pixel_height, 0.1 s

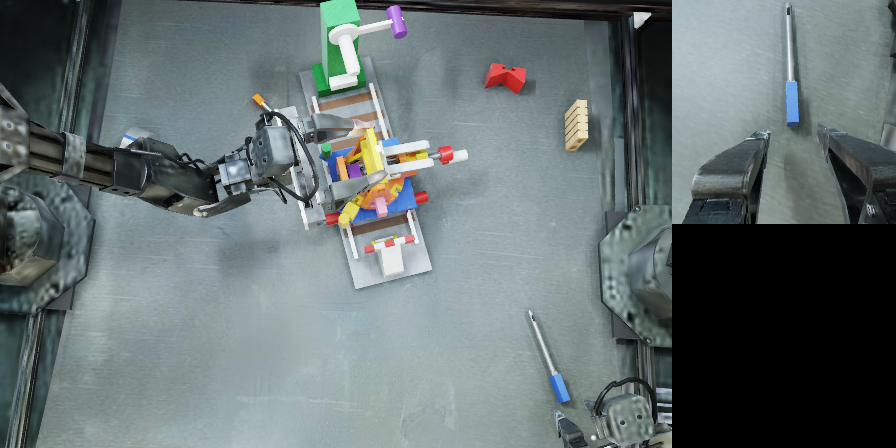R 324 908 -28, -19 76 62, 96 0 29, 34. L 50 772 289, 97 -4 25, -25 0 97, 56. Camera 948, 1 97 25, 100 -1 0

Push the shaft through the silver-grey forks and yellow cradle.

R570404031501501500499 L372152176500500500459
